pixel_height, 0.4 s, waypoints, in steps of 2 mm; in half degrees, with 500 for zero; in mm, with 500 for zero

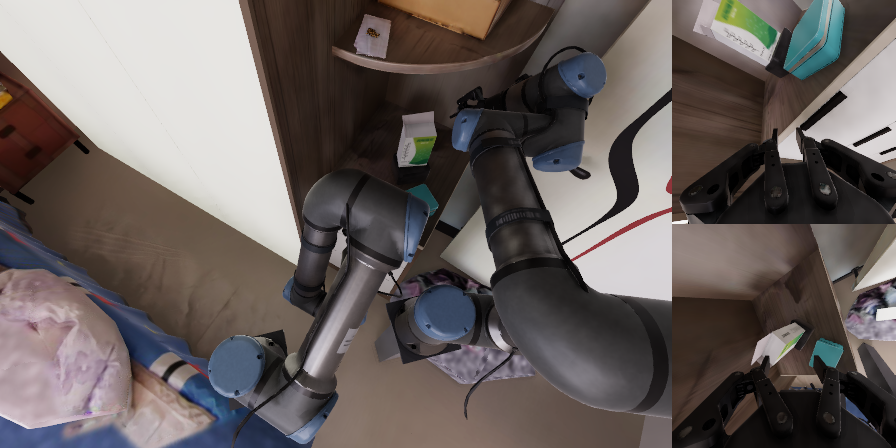R 316 687 584, -35 86 36, 50 50 -71, 69. L 65 940 433, 10 33 94, 44 83 -33, 30. Camera 1648, 0 91 42, 100 0 0

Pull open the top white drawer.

R451119520525445459499 L358233332535517541501
